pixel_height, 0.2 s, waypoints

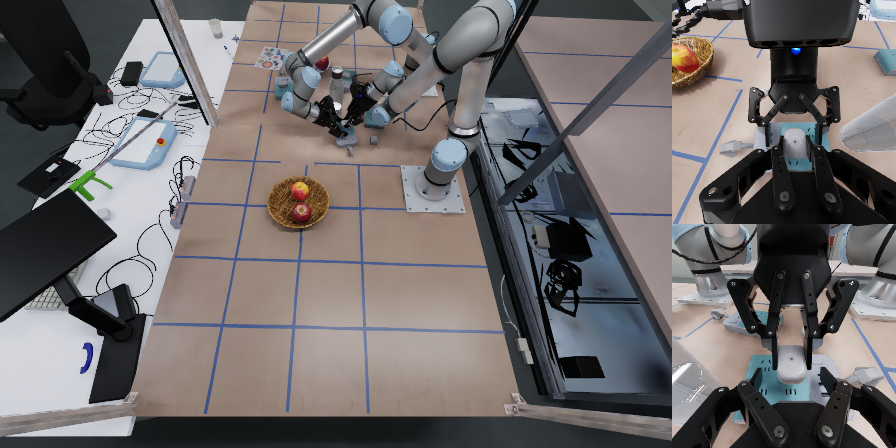R 81 978 1068, 81 57 14, 17 0 -99, 88. L 82 944 1069, -58 81 -10, -17 0 99, 36. Camera 1024, 3 87 49, 100 -4 0

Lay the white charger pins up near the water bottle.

R342125068500500501500 L345120093506499503464
